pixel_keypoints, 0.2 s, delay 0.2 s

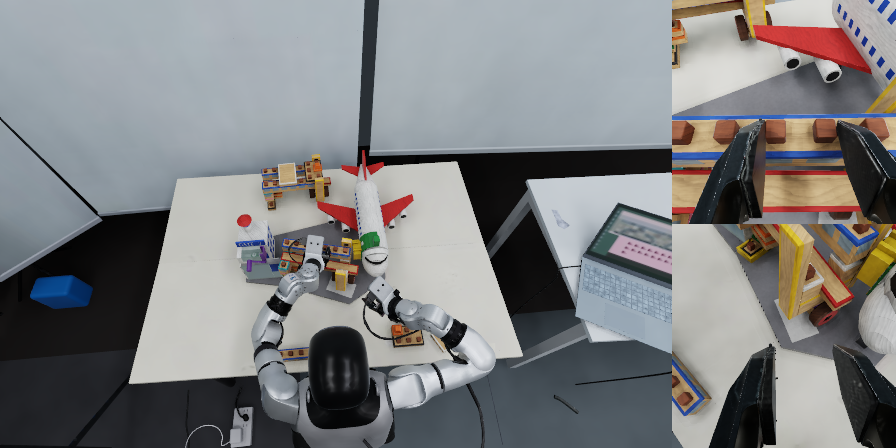R 96 205 1015, -57 -12 81, 65 -67 36, 36. L -50 73 1117, 16 -47 87, 98 14 -11, 45. Camera 1153, -2 -52 -85

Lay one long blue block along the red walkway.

R562625500526618498540593501 L476573515492546518476541516
